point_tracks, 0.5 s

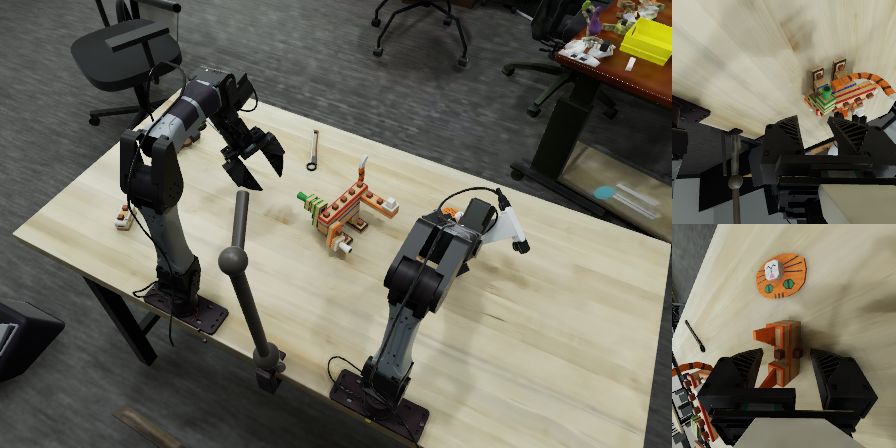R 255 44 1291, -7 -1 100, 44 90 4, 77. L -163 -110 1219, 43 68 60, 78 -61 12, 51. Camera 1064, 0 -63 -78
0: (452.9, 244.0, 1.171)
1: (430.1, 224.3, 1.289)
2: (446.8, 259.1, 1.293)
10: (238.8, 137.6, 1.148)
11: (278.8, 168.2, 1.223)
12: (254.6, 186.3, 1.215)

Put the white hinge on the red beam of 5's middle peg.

0: (461.7, 240.0, 1.101)
1: (437.4, 219.8, 1.219)
2: (454.6, 257.4, 1.222)
10: (196.6, 135.6, 1.185)
11: (223.7, 166.3, 1.290)
12: (199.2, 184.0, 1.254)
